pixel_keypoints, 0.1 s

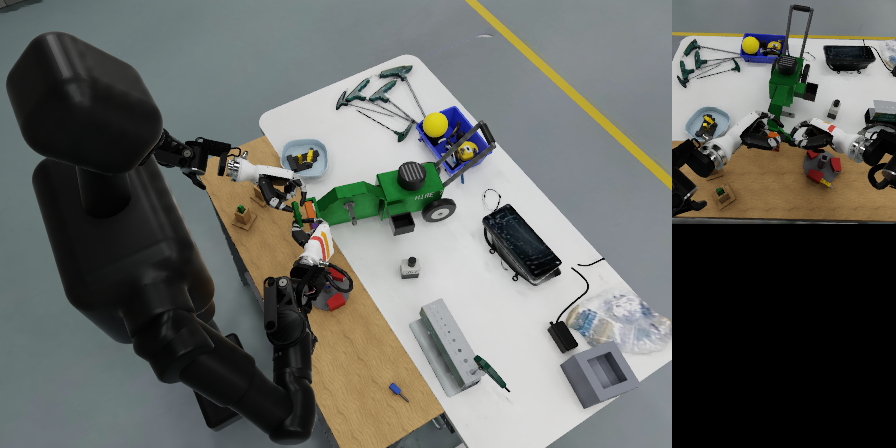R -89 -8 1247, -52 -68 51, 82 -23 53, 11, tips -40 132 183, -45 168 202, -47 126 145, -65 132 133, -87 137 128. L -92 -39 1226, 61 74 -30, 78 -47 43, 21, tips 36 109 196, 39 167 208, 41 119 149, 61 124 139, 84 127 136. Camera 1270, 0 -50 -86

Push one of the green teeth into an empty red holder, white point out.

R490550499460497502467494497t500500500i500500500 L432421500469468501452482499m500500500r500500500
